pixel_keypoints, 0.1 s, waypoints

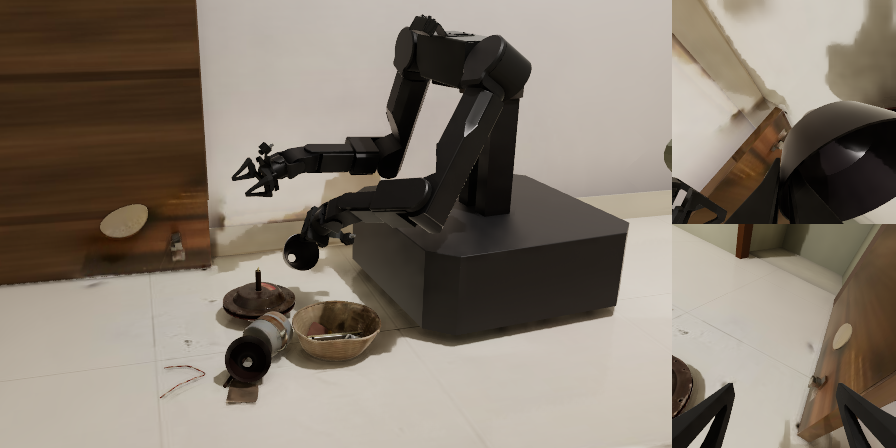R -268 -111 2074, -83 43 -35, -55 -57 61, 79. L -90 39 2012, -55 39 74, -14 83 -54, 6. Camera 902, 0 -94 -34

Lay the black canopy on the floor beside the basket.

R443417500416457499398428501 L485505527463534527463526524
